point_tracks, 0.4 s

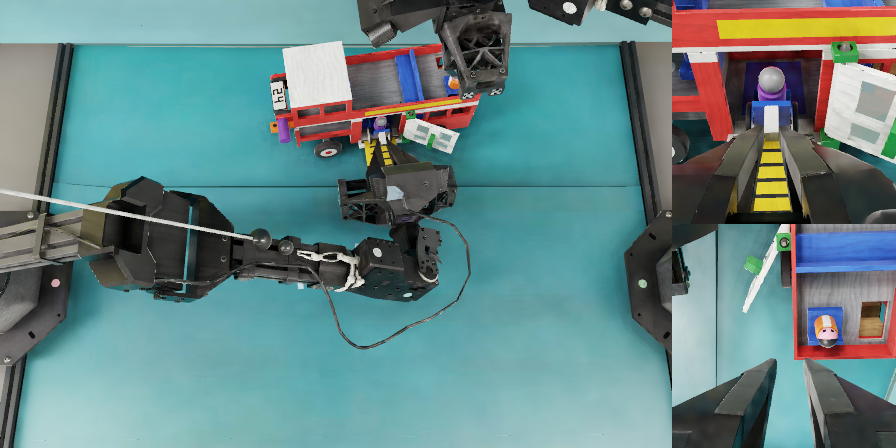R 141 -185 699, 1 29 96, -15 -95 29, 14. L 67 -106 822, -13 -84 52, 99 -12 4, 7. Camera 809, -1 -29 -96
0: (478.4, -1.2, 0.584)
1: (459.1, 78.2, 0.694)
2: (453.1, 53.0, 0.704)
10: (400.4, 220.2, 0.760)
11: (394.2, 145.9, 0.823)
12: (374.6, 148.3, 0.822)

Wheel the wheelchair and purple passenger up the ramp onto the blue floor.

0: (478.5, -1.2, 0.584)
1: (459.3, 78.4, 0.694)
2: (453.3, 52.8, 0.704)
10: (397.4, 202.6, 0.764)
11: (389.0, 130.4, 0.828)
12: (374.7, 132.1, 0.827)
